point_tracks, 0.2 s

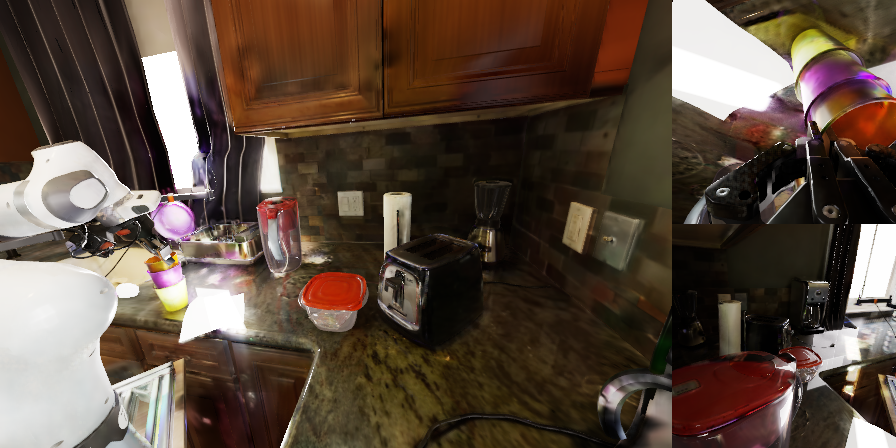R -481 104 677, 16 74 65, -87 -20 45, 7. Camera 426, -7 -95 -29
0: (138.7, 229.7, 0.600)
1: (170.8, 261.4, 0.672)
2: (165.7, 259.0, 0.683)

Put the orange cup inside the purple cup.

0: (138.9, 229.7, 0.600)
1: (170.6, 261.3, 0.672)
2: (166.1, 259.1, 0.683)
